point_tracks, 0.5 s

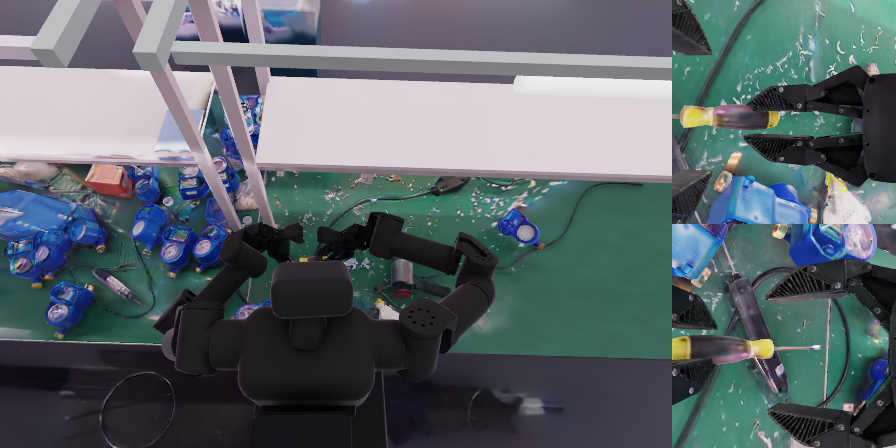R -54 123 1307, -58 41 70, -6 -88 46, 26. L -111 116 1296, 56 35 75, 7 89 -46, 99. Camera 1355, 2 -46 -89
0: (340.7, 246.3, 1.222)
1: (320.9, 265.0, 1.296)
2: (320.4, 252.8, 1.317)
10: (281.4, 246.7, 1.206)
11: (304.8, 273.2, 1.269)
12: (303.9, 241.7, 1.323)

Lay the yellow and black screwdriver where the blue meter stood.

0: (340.7, 246.3, 1.222)
1: (320.8, 261.5, 1.302)
2: (320.5, 256.2, 1.311)
10: (284.0, 247.6, 1.213)
11: (307.2, 274.0, 1.276)
12: (306.3, 242.6, 1.331)
